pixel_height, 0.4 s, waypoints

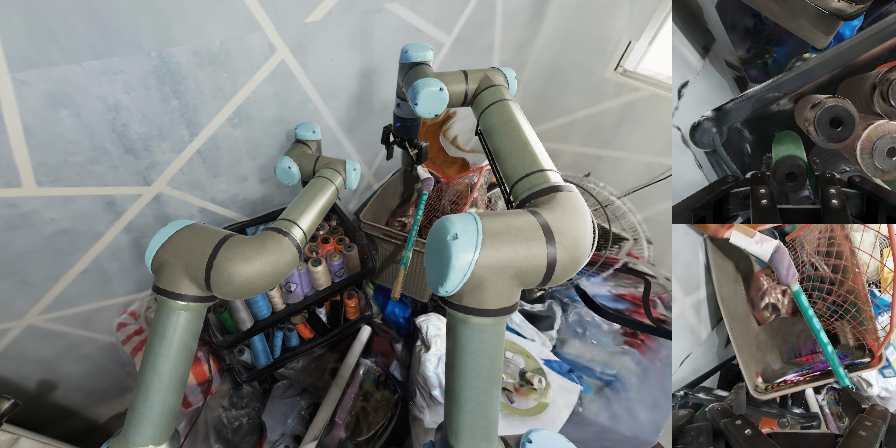R 172 583 788, 0 100 0, 65 0 -76, 88. L -100 797 836, 0 100 1, 1 1 -100, 36. Camera 905, -2 72 69, 100 3 0

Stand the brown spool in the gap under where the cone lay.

R401166322500500500500 L315211102500500500511
